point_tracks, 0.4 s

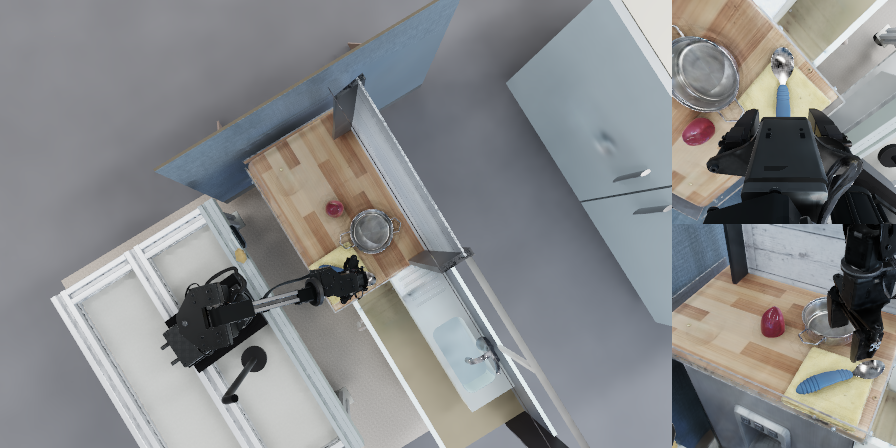R 25 111 1194, 0 3 100, -24 97 -3, 49. Camera 1295, 0 -3 -100
0: (349.1, 281.4, 1.074)
1: (351.9, 261.2, 1.195)
2: (344.1, 293.6, 1.193)

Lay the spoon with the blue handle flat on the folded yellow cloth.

done
